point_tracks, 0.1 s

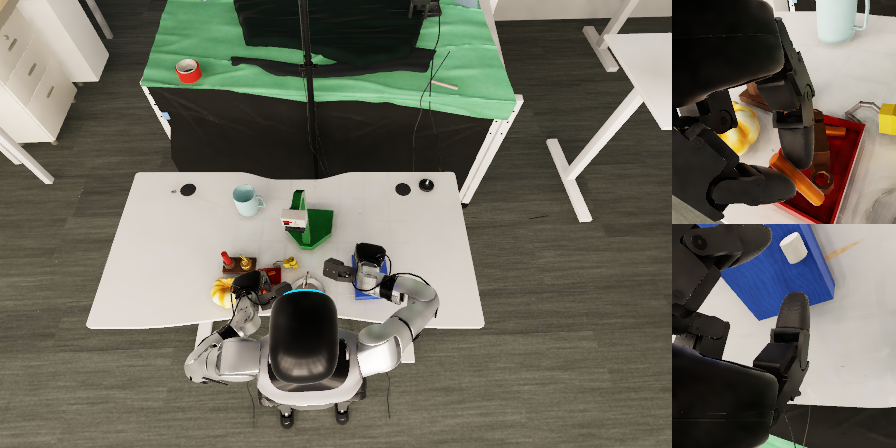R 67 132 1161, -10 50 86, -7 -86 50, 37, tips 2 60 132, 0 105 127, -44 44 62. L -207 207 1147, 16 49 86, 8 86 -51, 9, tips 18 -74 126, 17 -86 129, -33 -36 59. Camera 1157, 0 -50 -86
0: (364.8, 249.9, 1.058)
1: (359.1, 276.2, 1.147)
2: (357.3, 259.0, 1.175)
3: (0.002, 0.060, 0.132)
4: (0.000, 0.105, 0.127)
5: (-0.044, 0.044, 0.062)
10: (252.9, 278.4, 1.044)
11: (266.8, 297.8, 1.140)
12: (266.9, 288.5, 1.155)
13: (0.018, -0.074, 0.126)
14: (0.017, -0.086, 0.129)
15: (-0.033, -0.036, 0.059)

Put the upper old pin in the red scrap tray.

0: (365.0, 249.9, 1.058)
1: (359.4, 277.3, 1.145)
2: (357.4, 258.0, 1.177)
10: (252.9, 279.5, 1.052)
11: (266.3, 297.0, 1.150)
12: (266.4, 290.6, 1.160)
